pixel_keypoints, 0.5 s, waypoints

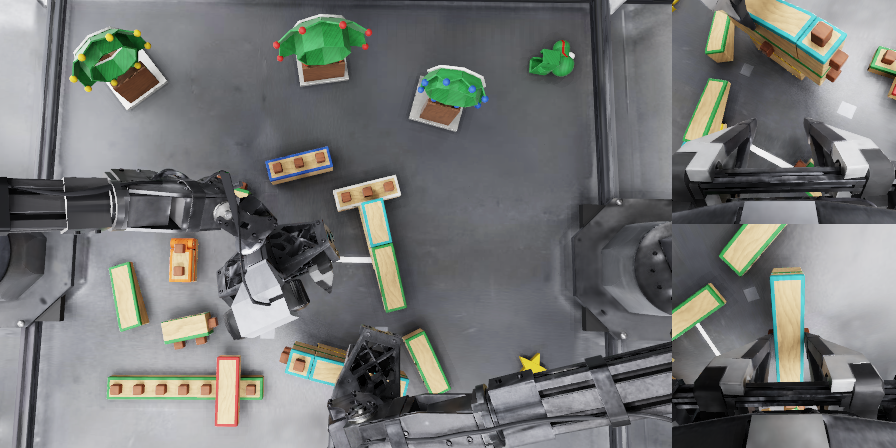R 32 201 605, 1 8 100, -27 96 -7, 31. L -39 98 637, 40 56 73, -88 44 15, 51. Camera 712, 1 -9 -100

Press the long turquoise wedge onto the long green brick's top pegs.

R533771518528718512524741516 L425540501448626501496589500
